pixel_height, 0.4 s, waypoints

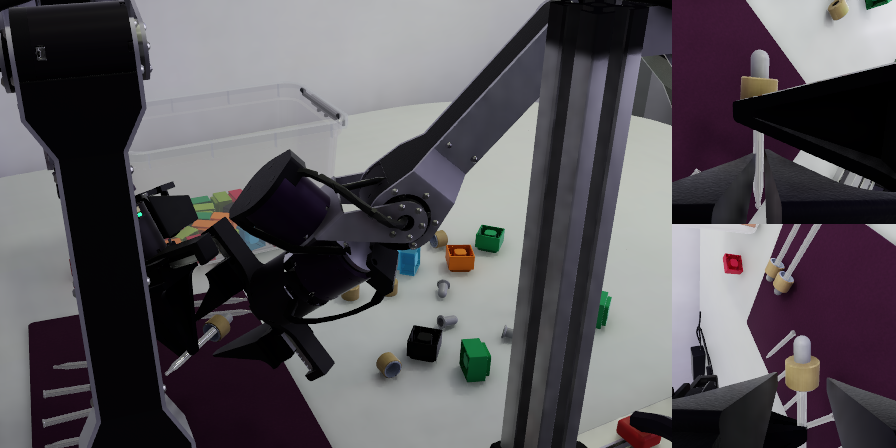R -116 442 633, -68 66 31, 59 75 -29, 34. L -139 436 605, 43 88 -22, 79 -48 -38, 5. Camera 518, 0 46 89, 100 0 0

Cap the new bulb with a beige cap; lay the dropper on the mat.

R256302101502497493500 L184346083500500500495
